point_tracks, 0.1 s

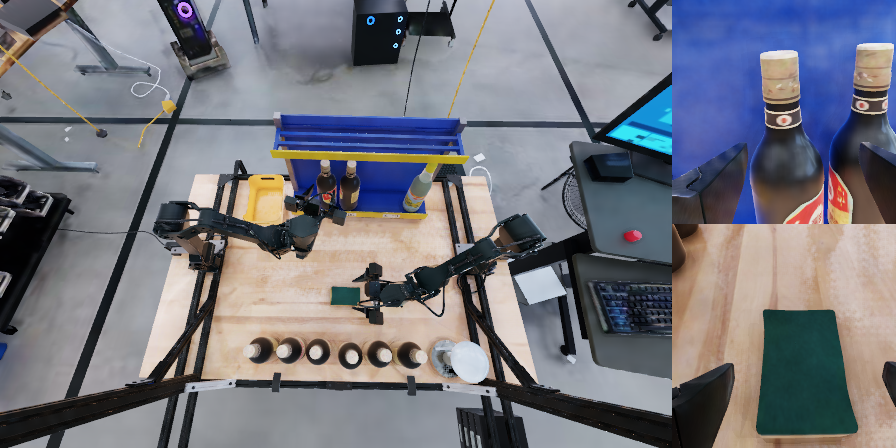R 63 228 852, -81 21 56, 4 -92 39, 79. L -39 -101 792, 28 -86 43, 96 27 -8, 57. Camera 929, 0 -41 -91
0: (389.9, 292.3, 0.785)
1: (355.6, 310.7, 0.833)
2: (355.8, 279.3, 0.871)
10: (310.2, 224.8, 0.740)
11: (335.3, 193.8, 0.789)
12: (310.7, 187.1, 0.795)

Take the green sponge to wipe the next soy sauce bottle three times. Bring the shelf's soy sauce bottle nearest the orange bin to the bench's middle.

0: (379.0, 292.0, 0.804)
1: (346.0, 310.0, 0.851)
2: (346.7, 279.1, 0.890)
10: (315.9, 215.4, 0.751)
11: (336.6, 183.4, 0.802)
12: (312.2, 179.1, 0.805)
